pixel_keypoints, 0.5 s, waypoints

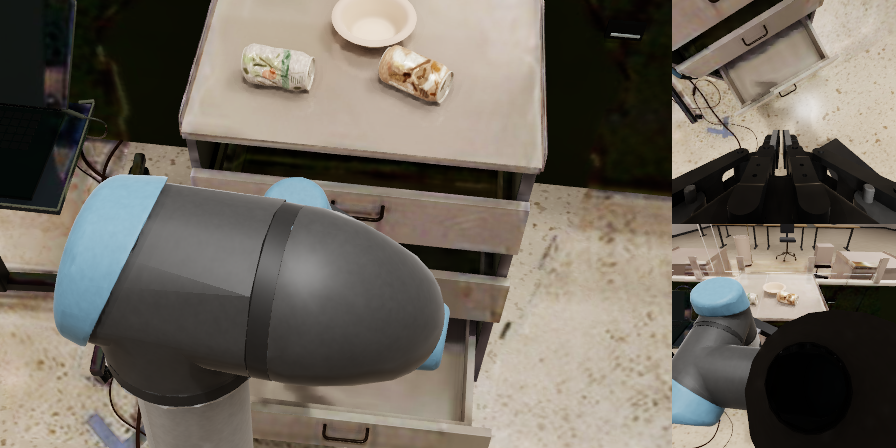R -29 109 1247, 5 44 90, 80 52 -30, 5. Camera 1098, 0 -58 -81

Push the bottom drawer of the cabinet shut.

R452690633457702625468710629
